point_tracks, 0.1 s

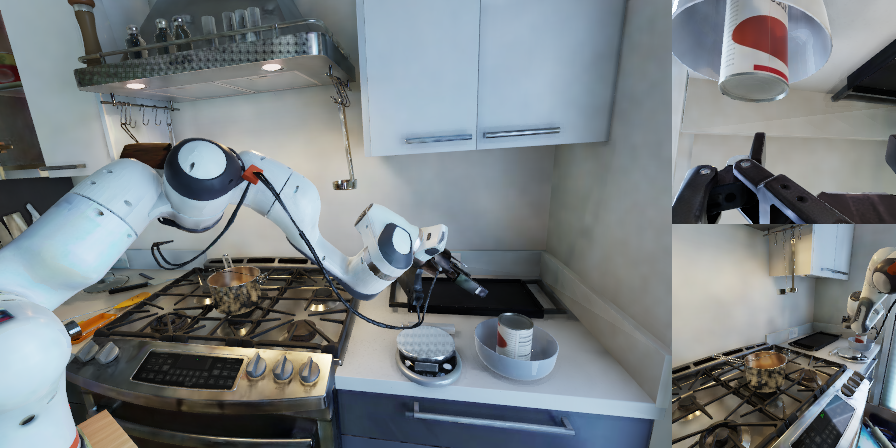R 351 154 816, 84 51 19, -6 -26 96, 88. Camera 566, -7 -96 -25
0: (439.2, 262.3, 0.794)
1: (487.6, 296.1, 0.764)
2: (467.3, 276.9, 0.868)

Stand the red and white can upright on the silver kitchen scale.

0: (417.9, 252.2, 0.793)
1: (464.5, 287.4, 0.761)
2: (447.8, 269.6, 0.865)
